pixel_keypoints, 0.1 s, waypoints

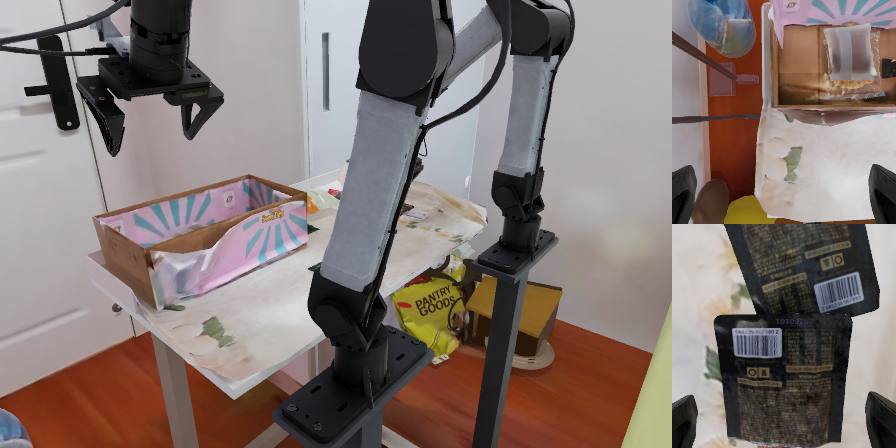R 121 -68 1057, -20 83 52, 58 -33 75, 95. L -226 -108 573, -31 71 63, 67 -30 67, 98. Camera 401, -1 -92 -40

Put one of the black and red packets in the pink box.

R567390503540475500566452505 L325231502361357504267383498
